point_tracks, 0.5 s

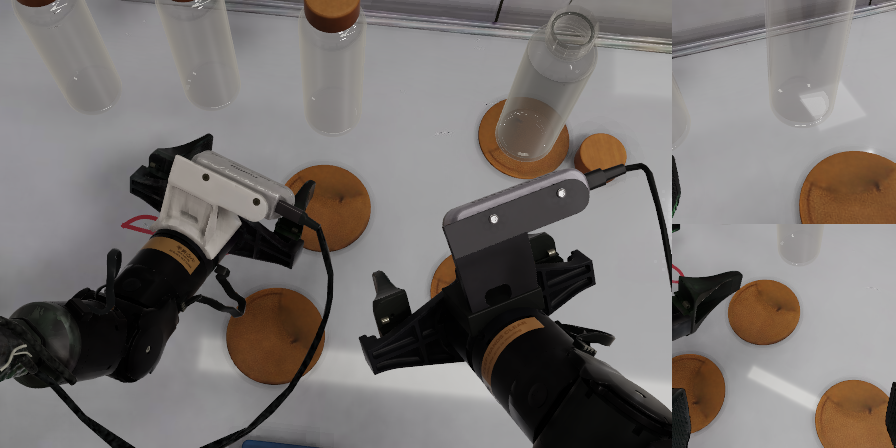R 76 31 643, -28 -36 89, 93 -35 15, 83. L -76 -50 810, 42 -59 69, 89 41 -18, 100. Camera 855, 0 -35 -94
0: (513.1, 345.0, 0.536)
1: (375.3, 291.1, 0.636)
2: (501.3, 241.8, 0.651)
10: (185.3, 249.2, 0.728)
11: (311.3, 196.5, 0.799)
12: (198.5, 144.8, 0.821)

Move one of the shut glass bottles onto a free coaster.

0: (510.2, 339.4, 0.534)
1: (371.9, 285.0, 0.633)
2: (497.4, 234.4, 0.648)
10: (222.0, 231.7, 0.751)
11: (340.6, 173.5, 0.818)
12: (228.0, 124.4, 0.837)
